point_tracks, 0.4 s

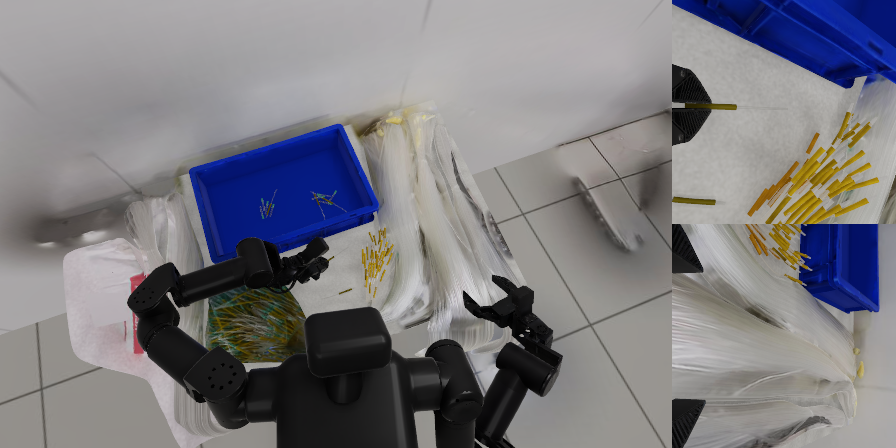R 426 180 1172, -39 -47 79, 89 -40 20, 103. L -41 131 1279, 43 -1 90, 58 77 -27, 4. Camera 1297, 1 -38 -92
0: (503.1, 307.7, 1.077)
1: (457.8, 291.2, 1.160)
2: (490.7, 273.9, 1.184)
10: (305.7, 267.0, 1.171)
11: (325.7, 266.0, 1.276)
12: (321.6, 260.3, 1.283)

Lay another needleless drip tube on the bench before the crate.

10: (308.2, 285.1, 1.191)
11: (327.4, 284.7, 1.296)
12: (324.2, 279.8, 1.302)
